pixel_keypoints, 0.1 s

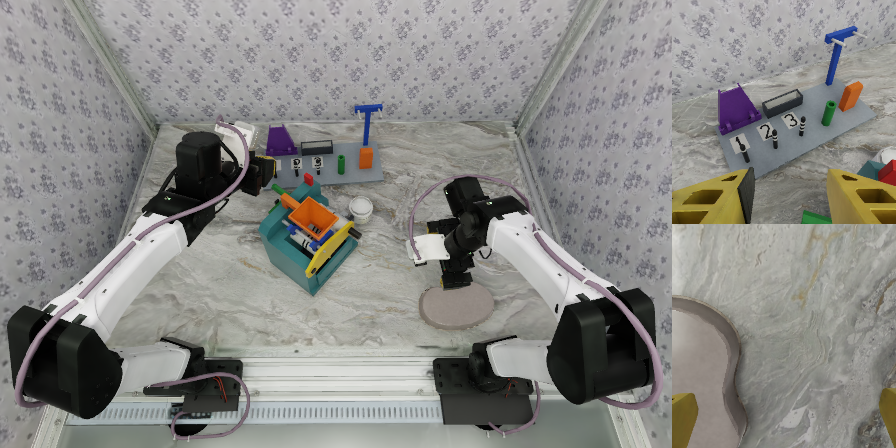R 232 80 824, -15 39 91, -15 -92 37, 92. L -160 -136 764, 38 -49 79, 91 33 -24, 36. Camera 855, -1 -50 -86

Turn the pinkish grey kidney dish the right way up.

R637553495626623482609548499 L376453450433419436408400443
